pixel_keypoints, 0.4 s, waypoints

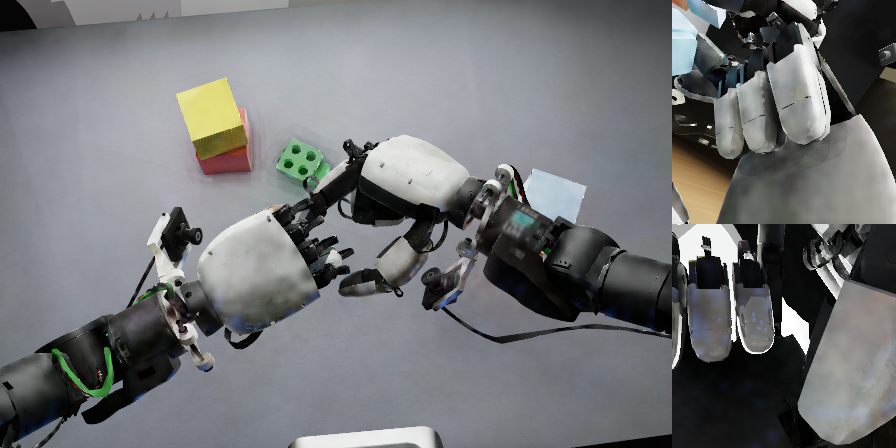R -3 26 820, -86 51 1, 50 84 -23, 58, tips 38 116 70, 42 32 77, 26 76 4, 40 74 -8, 53 73 -26. L -28 42 825, 59 31 75, 75 -54 -37, 27, tips 37 -99 70, 36 -45 73, 20 -73 12, 33 -72 -2, 47 -71 -15. Camera 974, 0 -26 -96

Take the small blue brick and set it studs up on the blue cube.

R586461508464508506501602507t500500500i500500500 L389510500482553505463574495t500500500
